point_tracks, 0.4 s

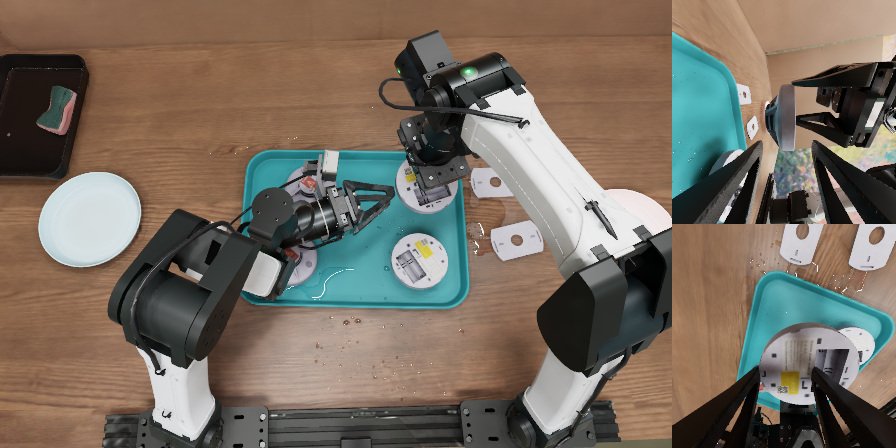R 135 -88 716, -2 22 98, 33 92 -20, 53. L 77 -41 722, 95 -30 10, 4 -20 -98, 50. Camera 809, -1 -33 -94
0: (442.8, 135.9, 0.598)
1: (414.8, 146.3, 0.723)
2: (432.1, 188.5, 0.708)
10: (312.1, 221.3, 0.710)
11: (388.7, 191.9, 0.688)
12: (382.4, 203.5, 0.756)

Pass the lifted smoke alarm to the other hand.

0: (442.8, 135.8, 0.598)
1: (419.6, 158.0, 0.719)
2: (427.1, 176.3, 0.712)
10: (320.7, 218.8, 0.714)
11: (396.7, 188.3, 0.693)
12: (389.8, 200.6, 0.760)
